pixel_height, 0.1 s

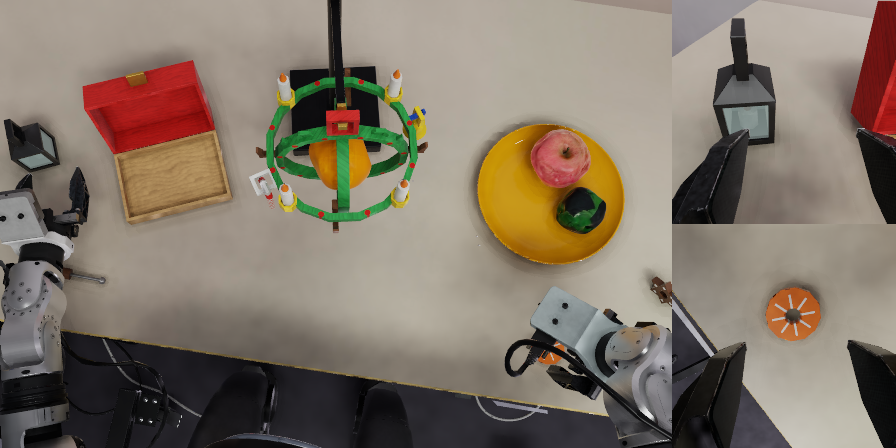R 275 772 34, -15 98 10, 59 0 81, 57. L -357 768 246, -10 27 96, 99 -7 12, 59. Camera 828, 0 97 24, 100 0 0

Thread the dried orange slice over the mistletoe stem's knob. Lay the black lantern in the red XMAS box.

R567350056500500500501 L044179054495492503499
